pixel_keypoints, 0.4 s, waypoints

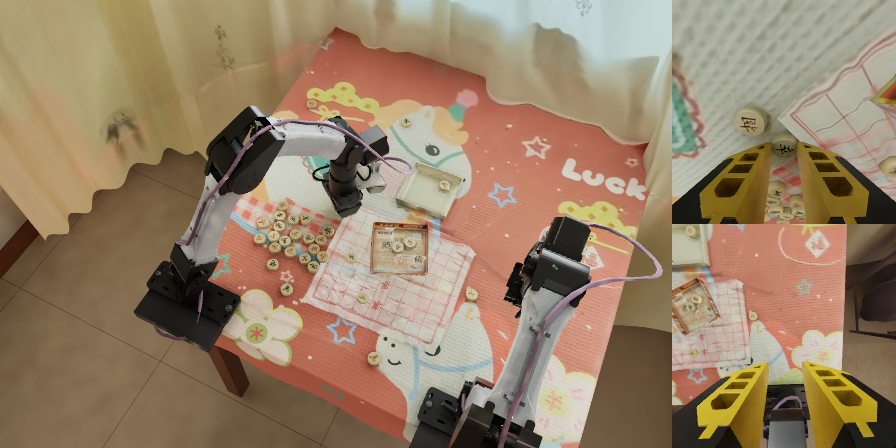R 341 130 1087, 15 24 96, 89 38 -24, 34. L 14 -40 1434, -1 52 86, 42 78 -47, 25. Camera 1223, 0 -52 -85

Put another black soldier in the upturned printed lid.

R705597500678601501710621499 L511412461511470464505453462
